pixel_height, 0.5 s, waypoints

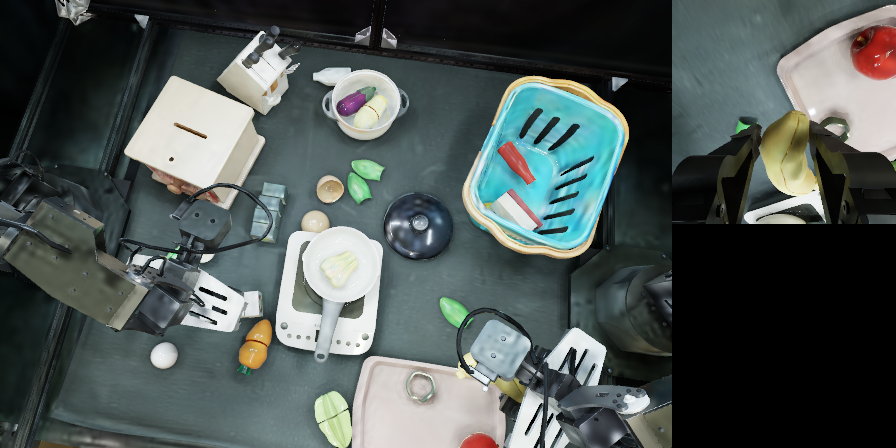R 232 593 -53, -10 99 9, -58 1 -81, 32. L -179 613 62, 8 99 14, -93 2 36, 58. Camera 714, 0 96 26, 100 0 0

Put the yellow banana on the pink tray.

R486403035498475501487 L242357080483498510499
